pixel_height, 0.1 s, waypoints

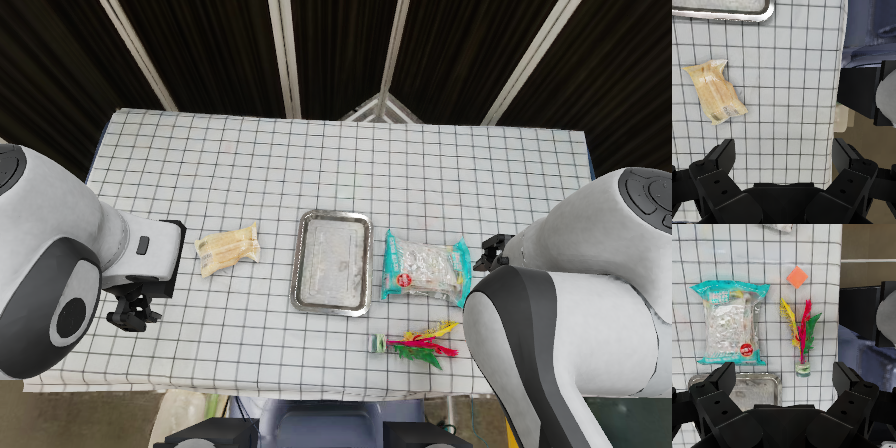R 248 565 106, -2 100 -4, -6 -4 -100, 85. L -257 564 119, 0 100 -4, -3 -4 -100, 85. Camera 865, 3 93 37, 100 -3 0

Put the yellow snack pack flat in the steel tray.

L178273265
